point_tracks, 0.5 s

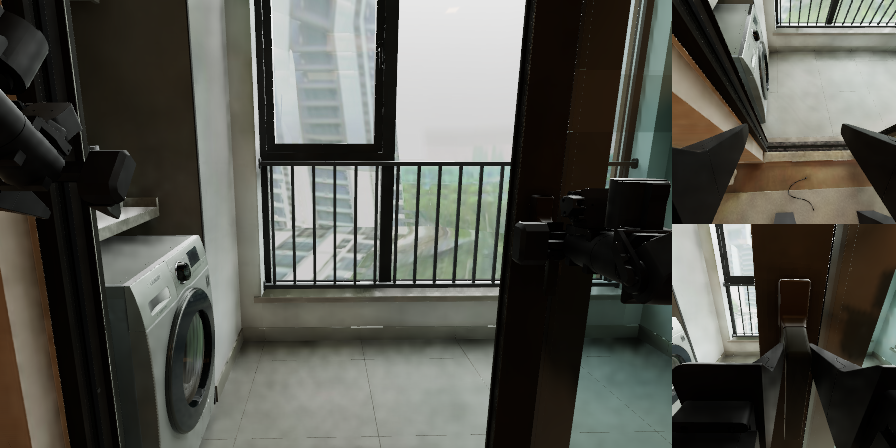R 364 18 652, 1 -17 99, 100 1 -1, 20. L -327 -16 492, -1 51 86, 100 0 1, 86. Camera 365, 0 -98 -20
0: (600.0, 252.2, 0.534)
1: (540.9, 234.9, 0.652)
2: (564.8, 235.1, 0.652)
10: (10.7, 147.4, 0.389)
11: (120.4, 211.4, 0.493)
12: (36.1, 211.6, 0.492)

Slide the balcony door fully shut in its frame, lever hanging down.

0: (579.1, 251.6, 0.533)
1: (521.5, 234.4, 0.651)
2: (542.4, 234.3, 0.652)
10: (10.7, 147.3, 0.389)
11: (120.3, 211.4, 0.493)
12: (36.0, 211.6, 0.492)
